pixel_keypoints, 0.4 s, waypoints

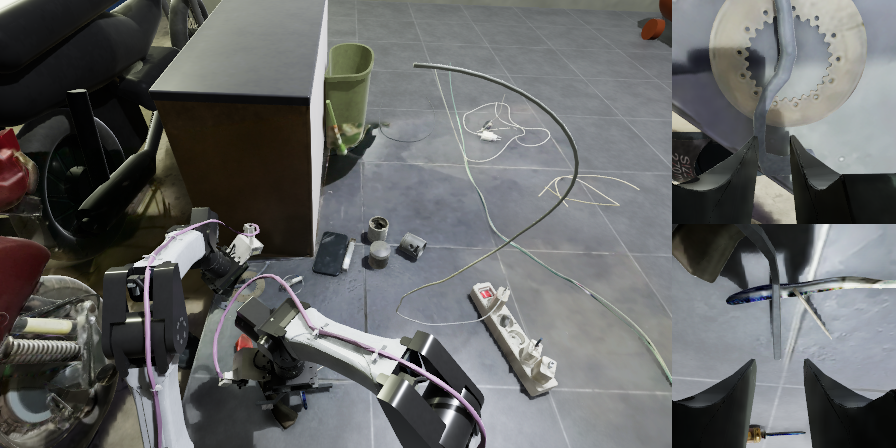R -56 319 726, -6 67 74, -13 -74 66, 33. L -282 171 913, 22 47 86, 71 53 -47, 22. Camera 821, 3 -68 -74

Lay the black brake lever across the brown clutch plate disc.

R472699500473751503471716497 L367575500397606499388591499
